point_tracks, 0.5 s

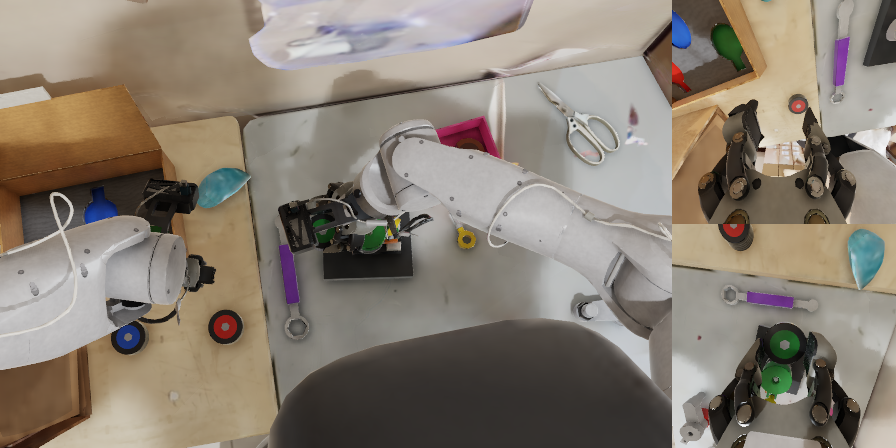R -19 11 1013, -50 35 79, -30 -93 22, 57. L -215 71 949, 2 10 99, 99 10 -3, 55. Camera 1088, 0 -23 -97
0: (364.6, 202.0, 0.918)
1: (330.8, 254.2, 1.004)
2: (316.3, 208.4, 1.021)
10: (166.3, 270.0, 0.830)
11: (214.5, 275.2, 0.948)
12: (163.6, 270.0, 0.950)

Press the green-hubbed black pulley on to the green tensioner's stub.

0: (364.9, 202.4, 0.922)
1: (327.5, 242.0, 1.013)
2: (320.7, 220.5, 1.021)
10: (166.6, 270.0, 0.830)
11: (214.9, 275.3, 0.948)
12: (163.5, 270.1, 0.950)
